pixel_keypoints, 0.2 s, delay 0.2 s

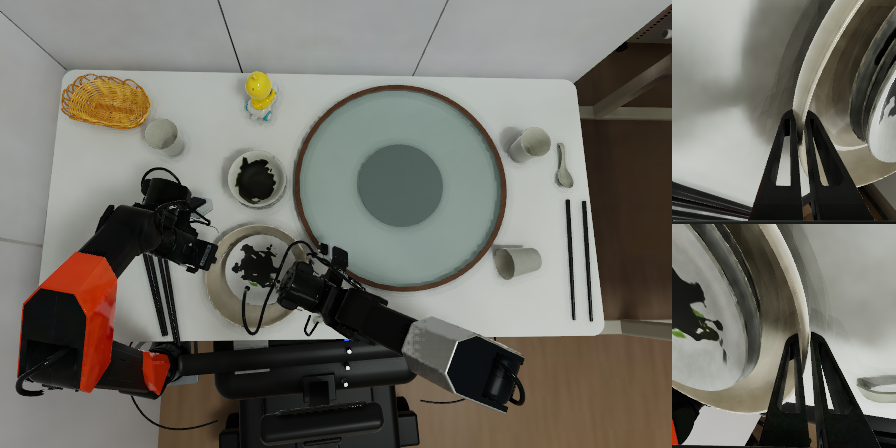R -64 142 805, -41 3 91, 85 38 36, 5. L -257 75 808, 32 31 90, 89 22 -39, 6. Camera 853, 5 -17 -98

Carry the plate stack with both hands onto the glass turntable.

R523600466490588470498592468 L357530462401552469393549466
